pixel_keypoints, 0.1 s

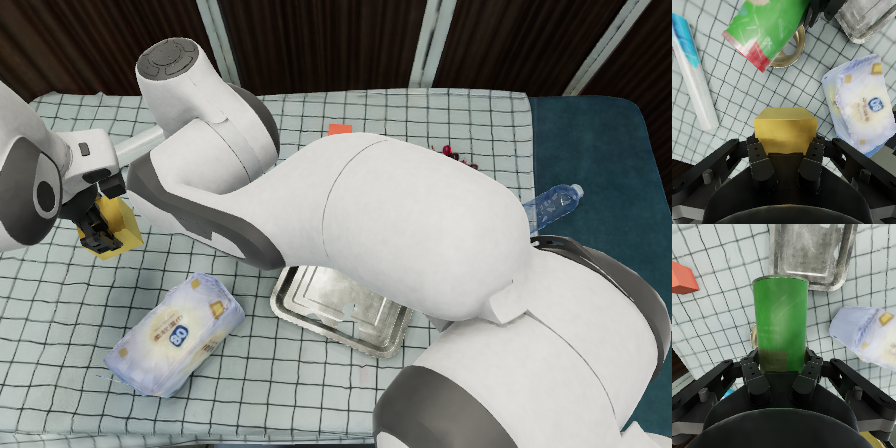R -190 -50 791, -3 39 92, -30 87 -38, 64. L -367 3 731, 1 39 92, 43 83 -36, 57. Camera 846, 0 -39 -92

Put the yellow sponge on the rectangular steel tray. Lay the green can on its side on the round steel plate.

R379414583400448561390478582 L233452500277517510271489490
